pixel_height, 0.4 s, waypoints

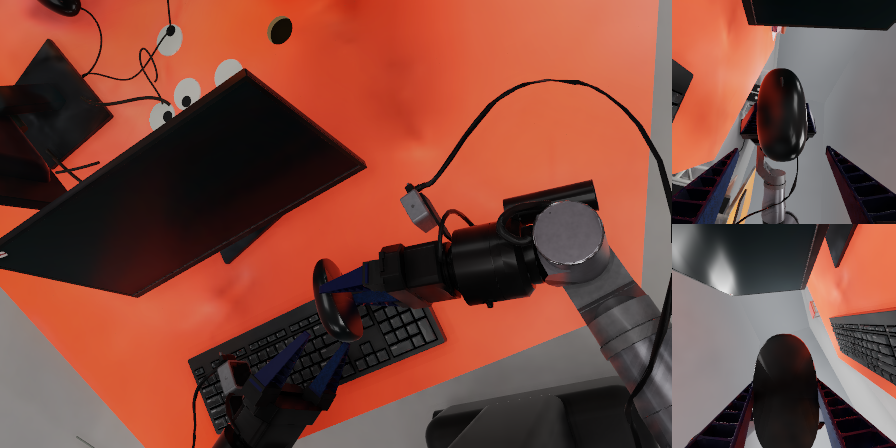R -314 680 -29, -99 2 -12, 5 96 -26, 60. L -327 668 -91, 51 12 85, -14 -96 22, 88. Camera 862, -42 90 8, 91 42 0

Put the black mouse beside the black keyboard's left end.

R338293181500500500480 L340316188501499500480
